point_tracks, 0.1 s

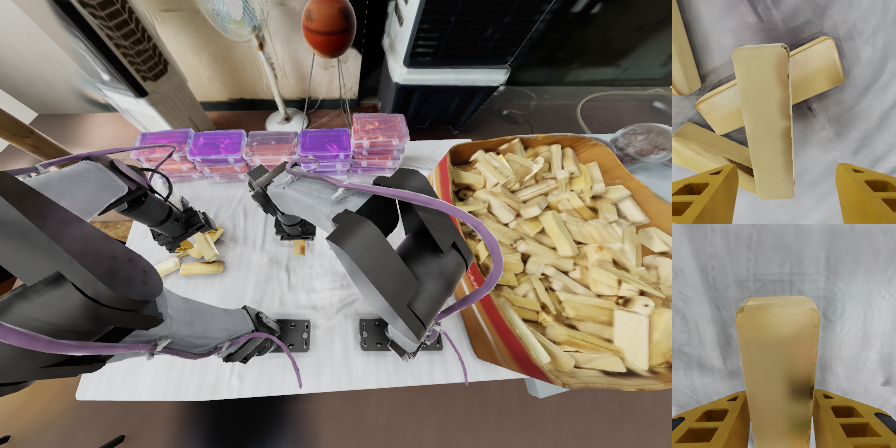R -103 35 541, -3 42 91, 100 0 3, 31. L -366 38 508, 1 43 90, 80 -55 25, 52. Camera 554, 0 -42 -91
0: (292.7, 217.5, 0.432)
1: (291.5, 236.3, 0.540)
2: (309.2, 236.3, 0.542)
10: (163.0, 217.8, 0.399)
11: (213.3, 230.7, 0.516)
12: (187.4, 245.7, 0.499)

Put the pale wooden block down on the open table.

0: (293.7, 219.2, 0.438)
1: (296.7, 237.1, 0.547)
2: (306.4, 237.0, 0.547)
10: (161.6, 218.0, 0.401)
11: (211.9, 230.4, 0.519)
12: (185.8, 245.8, 0.500)
